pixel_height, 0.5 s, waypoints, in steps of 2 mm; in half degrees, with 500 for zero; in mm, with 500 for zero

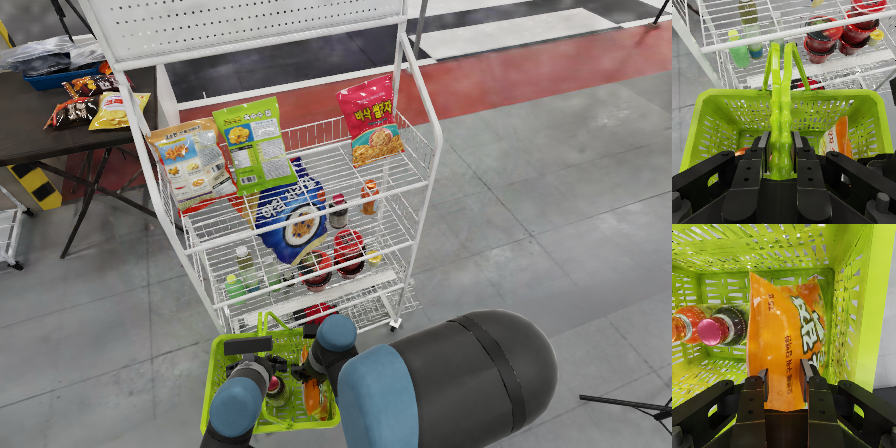R -60 987 328, -22 97 0, 97 22 7, 26. L -172 865 332, -5 81 58, 99 -1 10, 19. Camera 1634, 0 76 66, 100 0 0

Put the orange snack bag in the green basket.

R313380324500500500536 L262360385500500500481
